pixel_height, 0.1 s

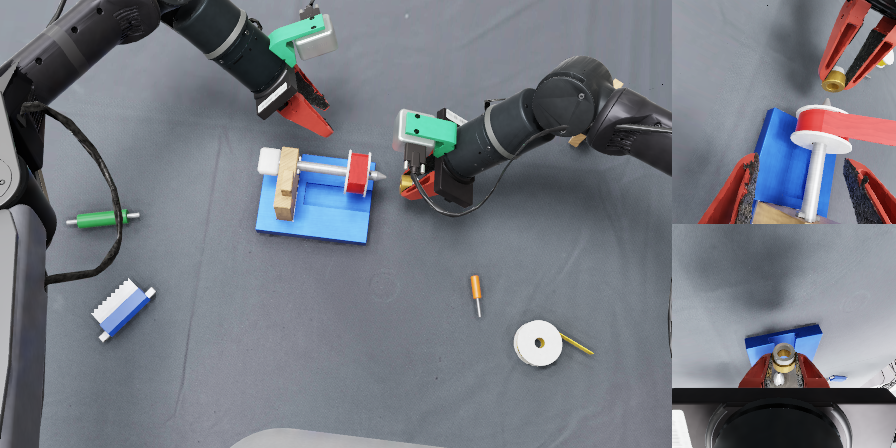R 93 853 245, -62 78 -14, -10 -25 -96, 24. L -20 806 312, 67 66 -35, 11 -55 -83, 46. Camera 921, 0 97 22, 100 0 0

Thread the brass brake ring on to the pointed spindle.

R411181069500501500476 L319117115500500500501
